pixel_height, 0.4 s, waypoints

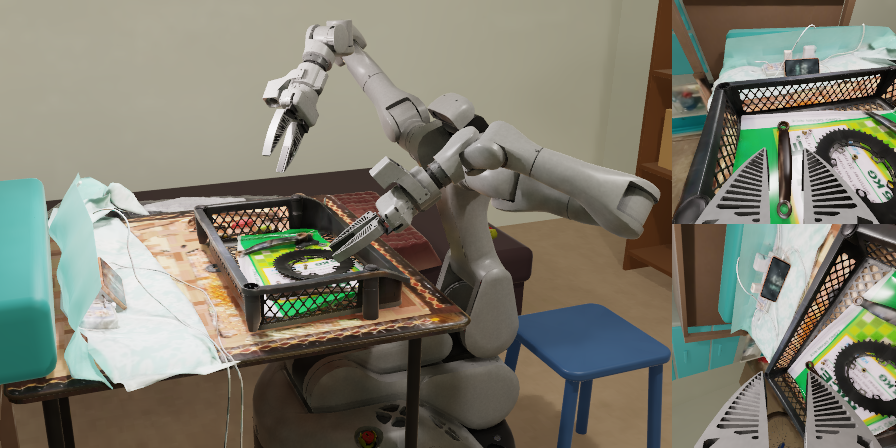R -131 453 1654, -32 68 -66, 39 73 56, 55. L 6 607 1505, -79 60 -11, -14 0 99, 44. Camera 720, 0 34 94, 100 0 0

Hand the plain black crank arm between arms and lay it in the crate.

R275158267500500500501 L345233151499500500501
